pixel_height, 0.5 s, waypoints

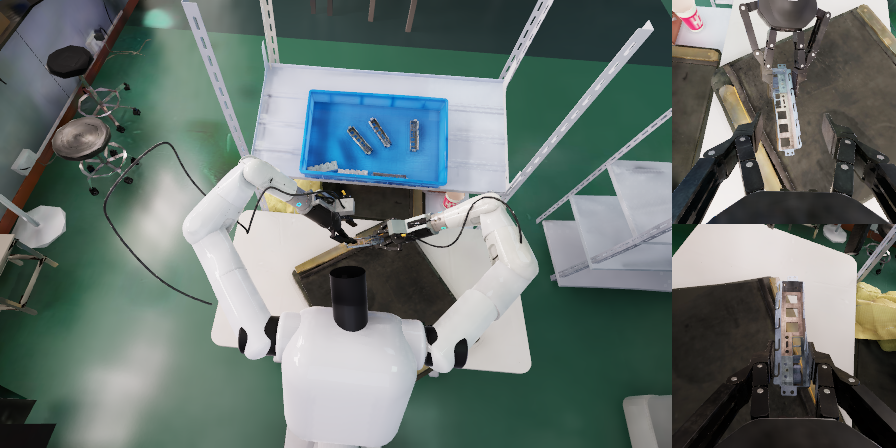R 160 1175 568, -76 65 3, -13 -21 97, 32. L 89 1095 558, 66 75 -4, -3 -2 -100, 60. Camera 1423, 2 88 48, 100 -2 0

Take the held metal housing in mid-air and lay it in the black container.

R409278167484531512468 L353233327500499501501
